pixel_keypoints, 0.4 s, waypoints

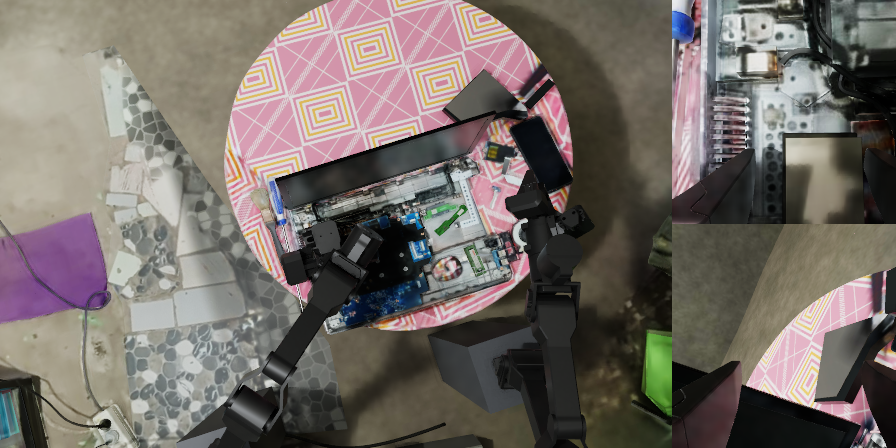R 355 -74 1308, 0 -91 41, 54 35 77, 54. L -24 44 1488, -19 -32 93, 96 -28 10, 48. Camera 1511, 0 -11 -99

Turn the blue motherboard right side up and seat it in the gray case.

R706531500691425499705451502 L499564501493530499483534502
